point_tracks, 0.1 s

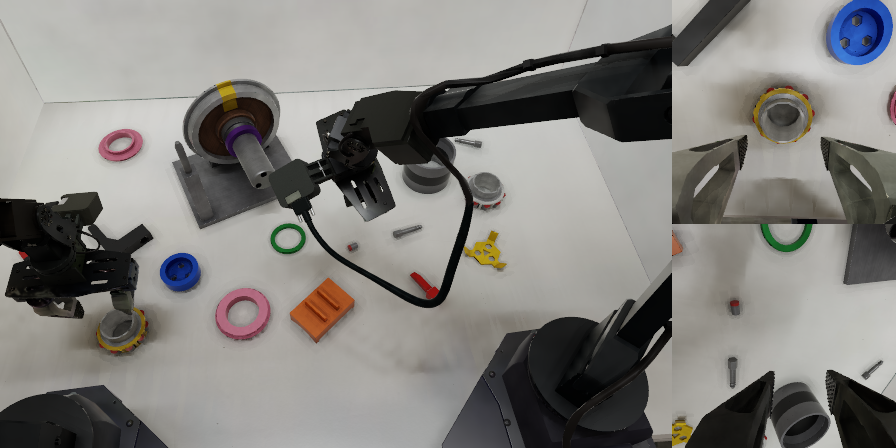R 19 -59 714, -7 22 97, -43 -89 17, 32. L -326 120 676, 1 57 82, 100 -7 4, 64. Camera 715, -1 -56 -83
0: (358.2, 155.6, 0.597)
1: (356.7, 199.8, 0.709)
2: (341.4, 168.9, 0.718)
10: (63.5, 267.1, 0.577)
11: (133.9, 307.2, 0.678)
12: (73.4, 312.1, 0.674)

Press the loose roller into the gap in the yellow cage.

0: (366.9, 160.1, 0.604)
1: (362.9, 208.9, 0.712)
2: (354.0, 176.7, 0.726)
10: (63.4, 267.0, 0.577)
11: (134.2, 307.0, 0.678)
12: (73.1, 312.0, 0.674)
